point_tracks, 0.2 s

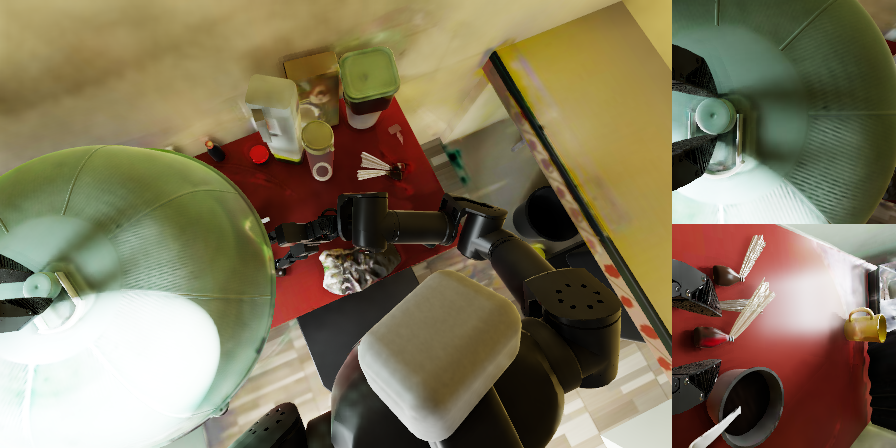R -190 84 892, -76 32 57, -26 -95 19, 44. L -382 83 403, 3 17 98, 66 74 -15, 37. Camera 958, 0 -19 -98
0: (297.7, 241.9, 0.824)
1: (270.6, 265.1, 0.887)
2: (265.6, 243.2, 0.898)
10: (-94.1, 294.2, 0.285)
11: (46.4, 307.4, 0.399)
12: (22.8, 272.8, 0.407)

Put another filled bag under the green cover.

0: (305.9, 233.0, 0.829)
1: (277.5, 256.3, 0.890)
2: (273.5, 234.4, 0.904)
10: (-93.7, 294.3, 0.285)
11: (38.8, 296.1, 0.402)
12: (30.6, 283.9, 0.405)
